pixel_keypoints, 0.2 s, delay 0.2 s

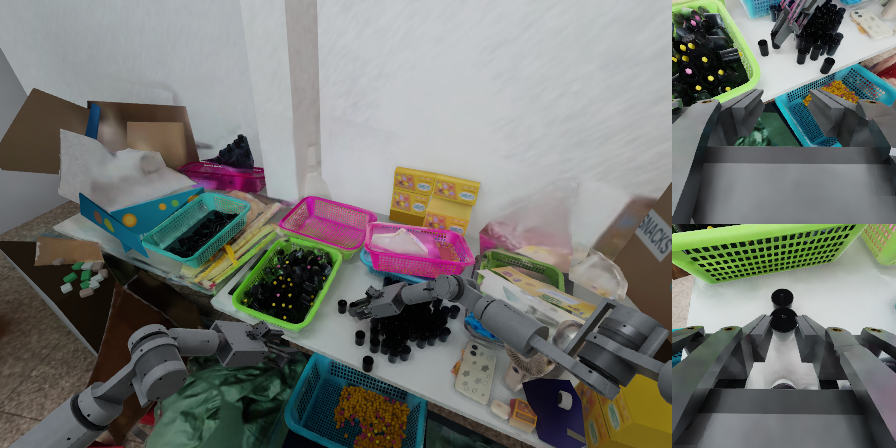R 64 263 1007, -55 34 76, 58 -49 64, 25. L -126 300 799, 52 31 79, 64 47 -61, 51. Base. Camera 872, 0 -79 -61

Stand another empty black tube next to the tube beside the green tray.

R544614513516629515522618508 L415678500457692503443665497 B500500500
